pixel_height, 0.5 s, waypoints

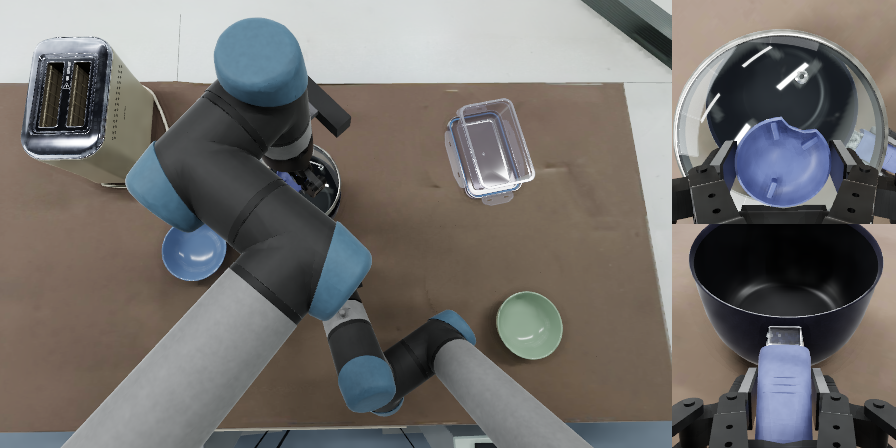R -18 676 64, -25 62 74, 94 -2 34, 31. L -62 543 184, -1 100 -1, 70 -1 -72, 57. Camera 757, 2 98 18, 100 -2 0

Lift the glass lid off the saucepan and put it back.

R322251080500500500469 L294173219501500500460
